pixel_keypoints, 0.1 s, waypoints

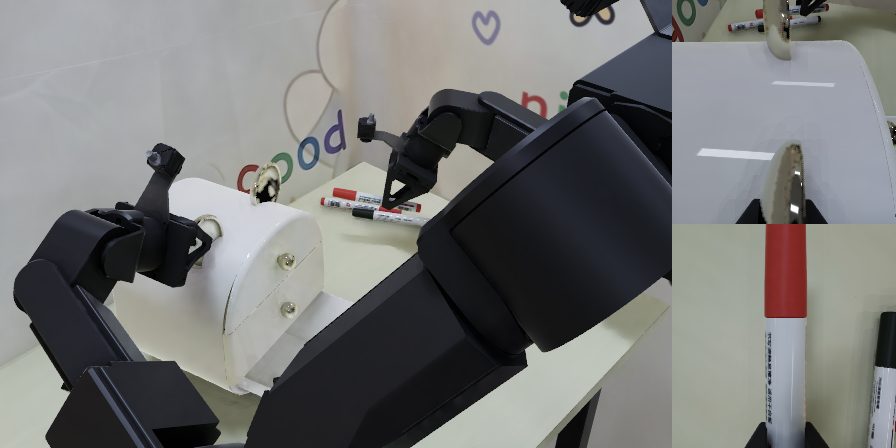R 83 -37 1328, -47 71 53, 13 -54 83, 14. L -158 19 973, 46 -1 89, 85 30 -43, 17. Camera 814, 0 -82 -57

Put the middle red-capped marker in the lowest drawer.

R602365497560456504561446495 L292531500371531503354520498
